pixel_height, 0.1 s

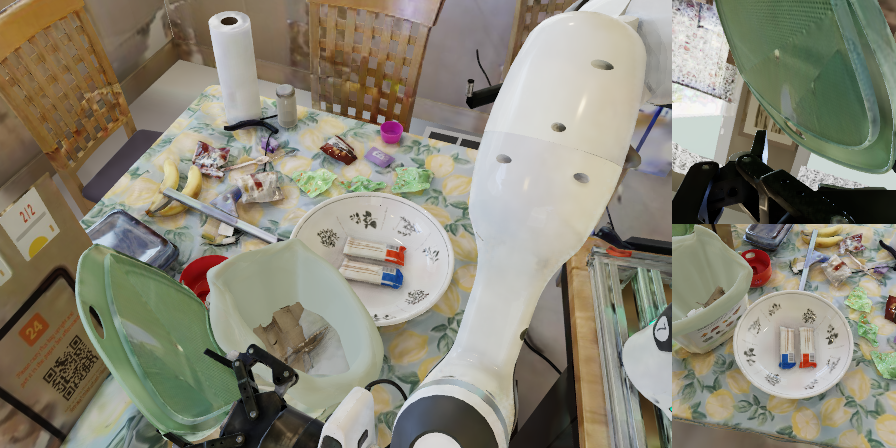R -163 548 231, -87 6 50, -47 26 -85, 86. Camera 902, 0 76 65, 100 0 0

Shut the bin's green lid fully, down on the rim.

R230363374477511508499
